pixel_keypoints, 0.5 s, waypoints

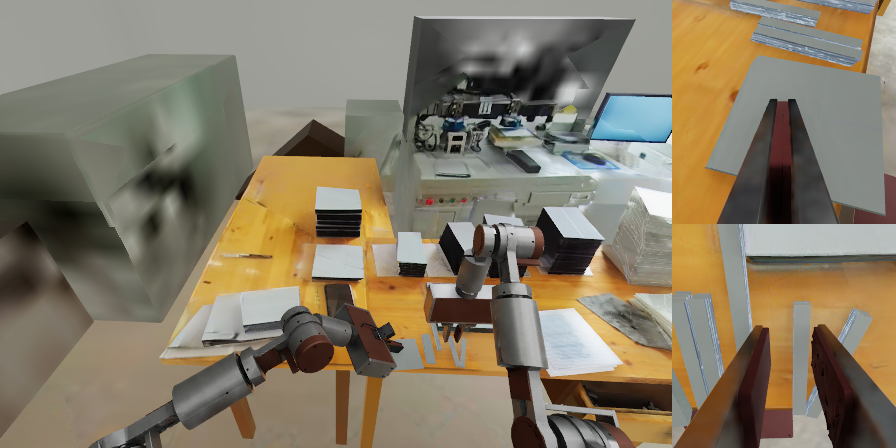R 282 274 783, 0 82 58, 100 2 -3, 20. L 146 297 768, 74 38 56, 31 55 -77, 0. Base. Camera 710, 0 -82 -58

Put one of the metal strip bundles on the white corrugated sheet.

R624617505607666503620667503 L526671500562689500558679500 B500500500
